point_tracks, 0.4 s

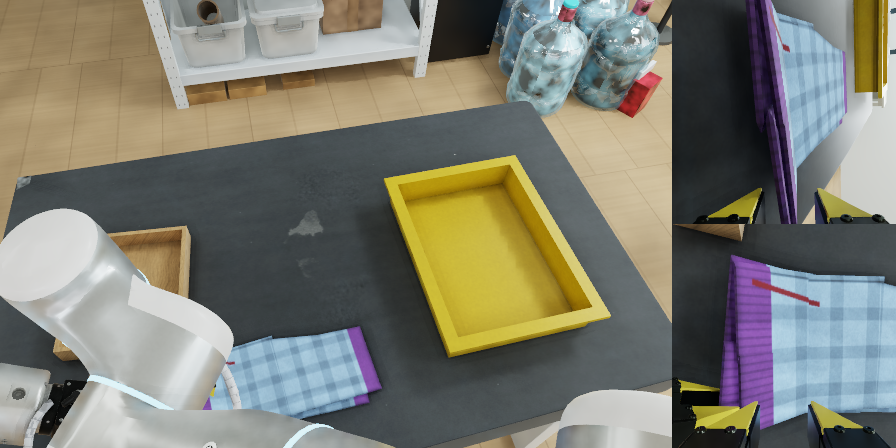R -200 244 756, 10 56 82, 95 -31 9, 24. L -237 301 786, 88 22 43, 48 -55 -68, 23. Camera 862, 0 -59 -81
0: (167.5, 363.8, 0.658)
1: (183.4, 397.2, 0.754)
2: (212.6, 387.1, 0.758)
10: (93.4, 419.0, 0.734)
11: (182.8, 419.3, 0.771)
12: (175.2, 427.6, 0.801)

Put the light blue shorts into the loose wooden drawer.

0: (190.0, 342.2, 0.628)
1: (194.8, 381.5, 0.723)
2: (232.4, 369.8, 0.730)
10: (73.7, 409.0, 0.708)
11: (166.9, 410.7, 0.755)
12: (154.7, 420.9, 0.786)
